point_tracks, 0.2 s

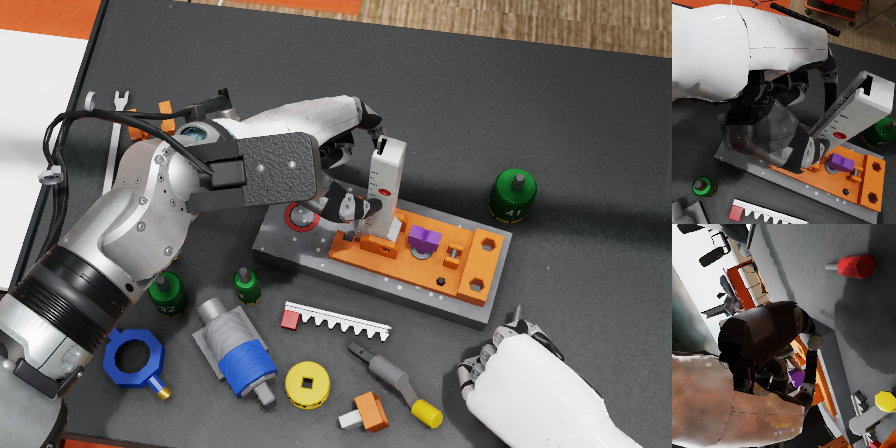R 150 123 735, 8 -27 96, -93 -36 -2, 16, tips 11 87 182, 0 119 180, -11 82 116, -28 85 117, -46 87 119. L 39 -29 705, 66 49 56, -30 86 -40, 21, tips 6 -83 183, -4 -122 179, -16 -84 118, -33 -83 117, -51 -87 118. Camera 765, 0 -41 -91
0: (525.4, 433.3, 0.620)
1: (525.4, 370.9, 0.736)
2: (487.5, 356.5, 0.735)
3: (0.011, 0.087, 0.182)
4: (0.000, 0.119, 0.180)
5: (-0.011, 0.082, 0.116)
6: (-0.028, 0.085, 0.117)
7: (-0.046, 0.087, 0.119)
10: (282.4, 107.7, 0.637)
11: (374.9, 209.7, 0.697)
12: (388.5, 168.9, 0.713)
13: (0.006, -0.083, 0.183)
14: (-0.004, -0.122, 0.179)
15: (-0.016, -0.084, 0.118)
16: (-0.033, -0.083, 0.117)
17: (-0.051, -0.087, 0.118)

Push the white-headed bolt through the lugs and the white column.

0: (511.2, 426.9, 0.614)
1: (510.8, 359.6, 0.728)
2: (489.2, 351.7, 0.729)
10: (282.5, 107.6, 0.637)
11: (378.3, 199.2, 0.701)
12: (385.0, 179.1, 0.709)
13: (0.006, -0.082, 0.183)
